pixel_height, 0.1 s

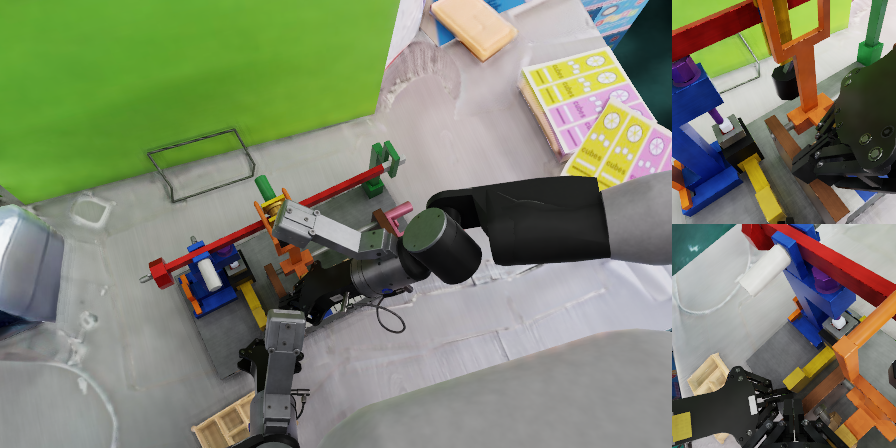R -68 828 178, -72 68 -12, 19 36 91, 0. L -98 898 148, -12 66 74, 98 20 -2, 0. Camera 928, 0 94 34, 100 0 0

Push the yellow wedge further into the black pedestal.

R294305089500500497500 L265328033502499501500
